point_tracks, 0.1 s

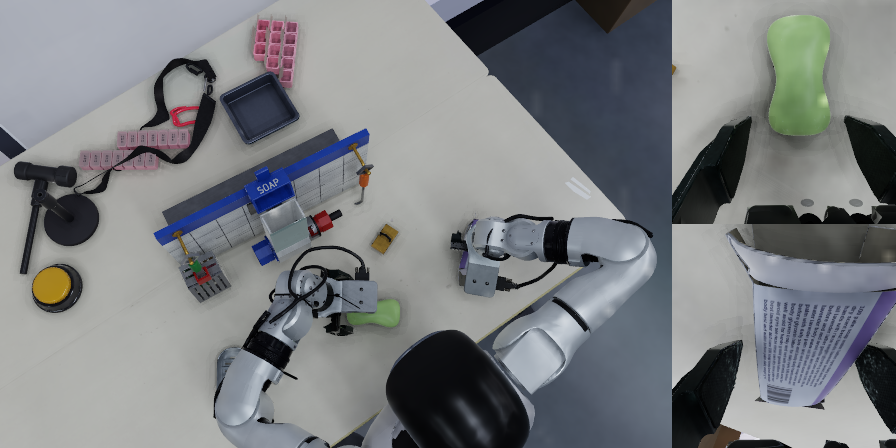R 256 40 1156, 13 15 98, -98 -14 15, 75. L 27 142 1114, 50 29 82, -7 95 -29, 69. Camera 1139, 0 -29 -96
0: (488.0, 238.2, 1.038)
1: (509.2, 250.8, 1.149)
2: (454.2, 243.1, 1.163)
10: (314.6, 294.0, 1.015)
11: (350.1, 334.4, 1.101)
12: (353.5, 282.3, 1.127)

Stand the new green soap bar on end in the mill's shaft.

0: (487.6, 237.5, 1.035)
1: (508.3, 250.1, 1.146)
2: (452.7, 242.5, 1.160)
10: (319.1, 296.8, 1.030)
11: (353.0, 337.3, 1.116)
12: (356.6, 285.0, 1.142)
